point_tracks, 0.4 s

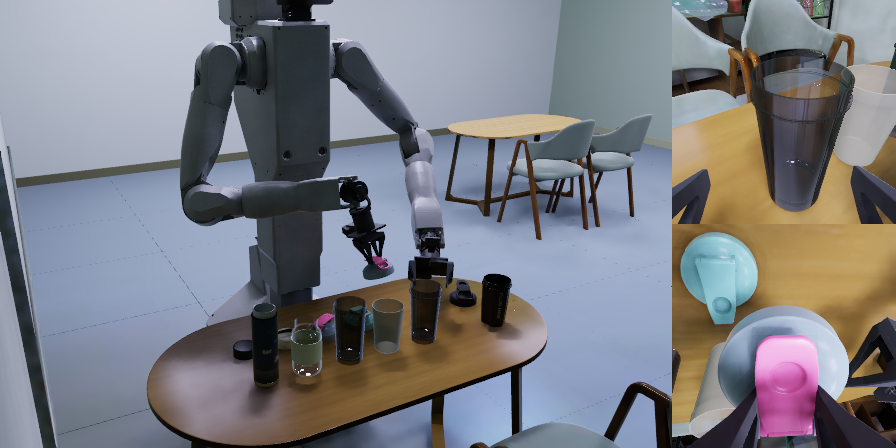R 114 101 1839, 29 93 23, 81 -36 46, 32. L 280 173 1841, -12 51 -85, -99 -5 11, 88. Base. Head 0 64. Camera 932, 0 -94 -34
0: (363.2, 220.3, 1.811)
1: (367.6, 261.6, 1.827)
2: (381.4, 254.7, 1.851)
10: (430.5, 260.1, 1.944)
11: (412.3, 281.6, 1.847)
12: (449.4, 283.8, 1.835)
base: (0.000, 0.000, 0.000)
head: (0.000, 1.125)

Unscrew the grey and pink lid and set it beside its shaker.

0: (378.5, 227.5, 1.829)
1: (381.0, 266.4, 1.859)
2: (386.5, 264.5, 1.868)
10: (440.9, 236.6, 1.923)
11: (422.9, 263.2, 1.840)
12: (460.7, 265.0, 1.828)
head: (0.000, 1.126)
